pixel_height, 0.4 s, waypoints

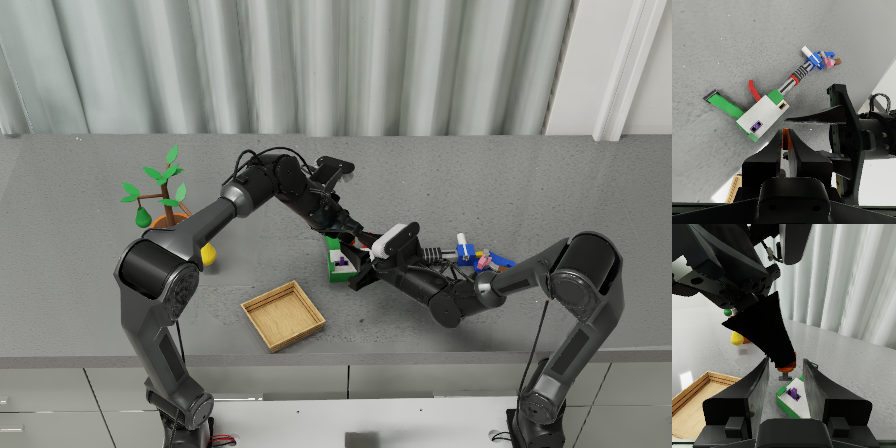R 41 935 904, -72 9 69, 69 1 72, 37. L 19 917 915, 51 84 20, 70 -26 -67, 6. Camera 1065, 0 70 71, 100 0 0

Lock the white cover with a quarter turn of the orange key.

R370252127499503498501 L345232148500500500494
